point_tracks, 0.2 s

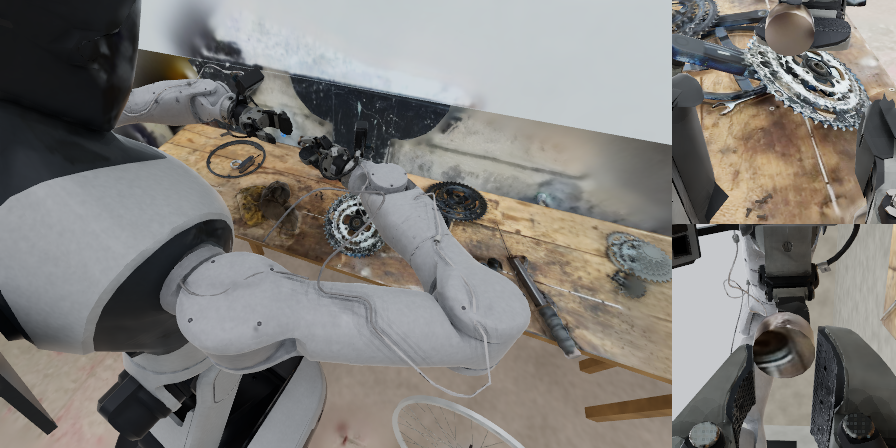R -75 -198 707, -73 -54 42, 0 61 79, 24. L -142 -236 739, 84 45 -29, -53 67 -51, 56. Camera 658, -1 -61 -79
0: (341.1, 166.3, 0.656)
1: (304.8, 136.6, 0.689)
2: (306.3, 151.4, 0.724)
10: (246.1, 116.8, 0.773)
11: (271.5, 140.4, 0.719)
12: (290.1, 125.5, 0.759)

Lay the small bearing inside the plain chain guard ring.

0: (341.1, 166.2, 0.656)
1: (305.2, 140.7, 0.699)
2: (305.9, 147.5, 0.715)
10: (255.7, 121.2, 0.765)
11: (281.0, 143.6, 0.705)
12: (299.9, 128.1, 0.743)
